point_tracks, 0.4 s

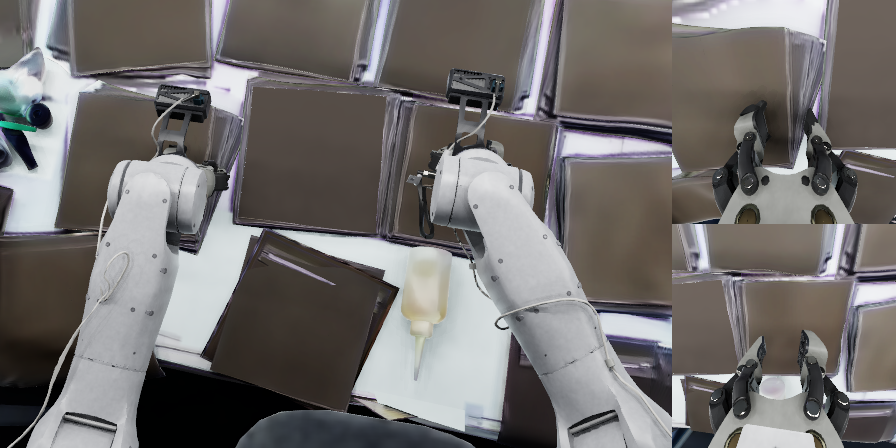R 176 -89 1241, 7 -25 96, 99 15 -4, 46. L -191 -76 1308, 5 -18 98, 99 13 -3, 48. Camera 1284, 0 -21 -98
0: (473.5, 175.3, 1.125)
1: (442.7, 153.5, 1.242)
2: (491.8, 160.9, 1.240)
10: (182.7, 182.2, 1.190)
11: (224.5, 173.4, 1.307)
12: (176.9, 167.4, 1.309)

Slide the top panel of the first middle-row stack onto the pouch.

0: (473.5, 175.4, 1.125)
1: (442.2, 153.6, 1.242)
2: (492.5, 161.0, 1.240)
10: (182.3, 182.1, 1.190)
11: (208.7, 171.4, 1.308)
12: (192.0, 169.3, 1.308)
